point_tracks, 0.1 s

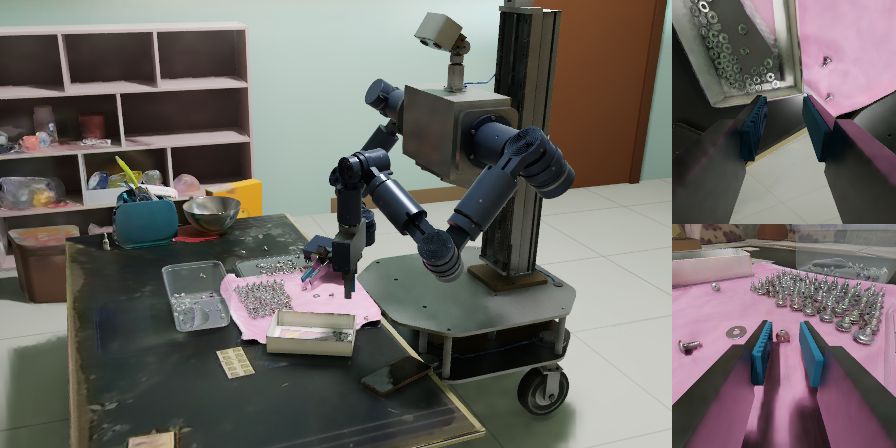R -77 156 1981, -54 58 -61, -81 -19 55, 22. L 33 160 1692, 1 93 37, 26 -36 90, 29. Camera 848, 0 -94 -34
0: (331.9, 253.3, 2.054)
1: (314.6, 280.7, 1.970)
2: (302.8, 277.2, 1.993)
10: (349.6, 244.7, 1.647)
11: (352.2, 285.9, 1.714)
12: (347.4, 294.8, 1.670)

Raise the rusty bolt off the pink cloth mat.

0: (331.8, 253.3, 2.054)
1: (314.6, 280.7, 1.970)
2: (302.7, 277.2, 1.993)
10: (337.9, 245.5, 1.689)
11: (341.7, 285.2, 1.756)
12: (335.7, 294.0, 1.714)
